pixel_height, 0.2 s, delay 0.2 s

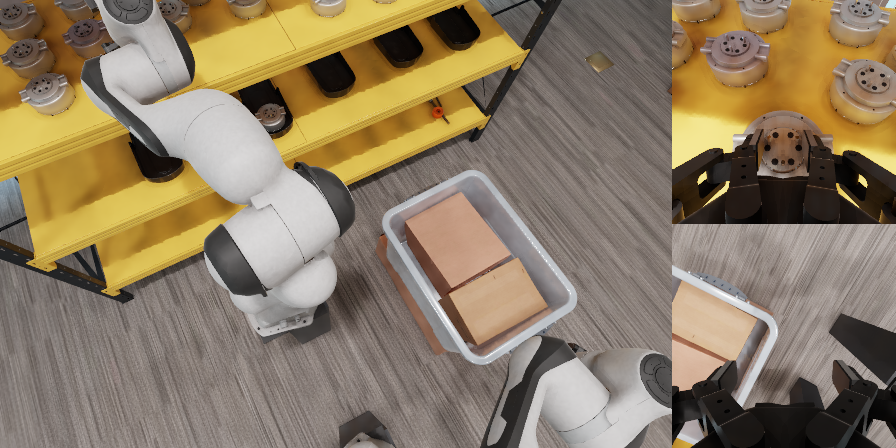R 438 887 -1, 0 100 1, -56 1 -83, 85. L -447 666 695, -41 75 52, 79 1 62, 34. Camera 1167, 0 93 37, 100 0 0

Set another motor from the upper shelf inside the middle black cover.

R543378280500500500500 L135050509500500500466
